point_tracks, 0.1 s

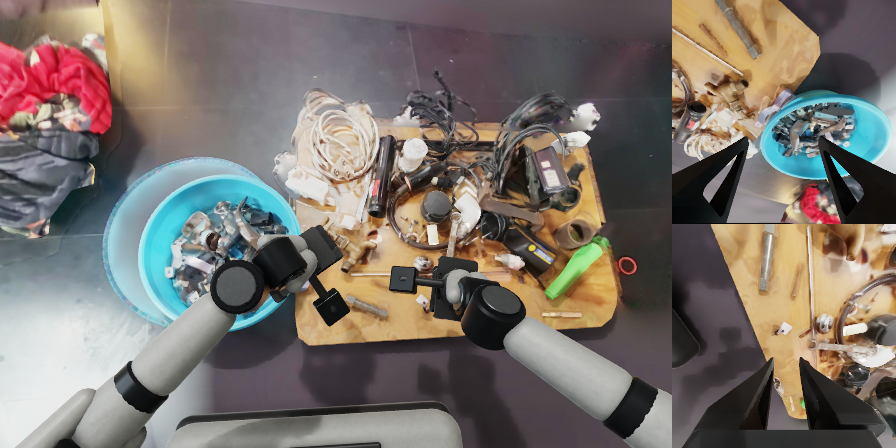R 192 131 782, -5 29 96, 16 -94 29, 31. L -64 76 750, -8 22 97, -81 56 -19, 84. Camera 891, 4 -33 -94
0: (463.1, 286.0, 0.667)
1: (439.8, 310.0, 0.774)
2: (442.1, 282.1, 0.789)
10: (298.7, 257.8, 0.633)
11: (274.3, 284.7, 0.740)
12: (323.6, 250.4, 0.760)

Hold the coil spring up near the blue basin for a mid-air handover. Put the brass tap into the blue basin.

0: (499.6, 295.6, 0.661)
1: (477.1, 319.7, 0.768)
2: (476.0, 290.1, 0.784)
10: (339.5, 242.7, 0.666)
11: (311.8, 269.7, 0.774)
12: (354.2, 232.0, 0.793)
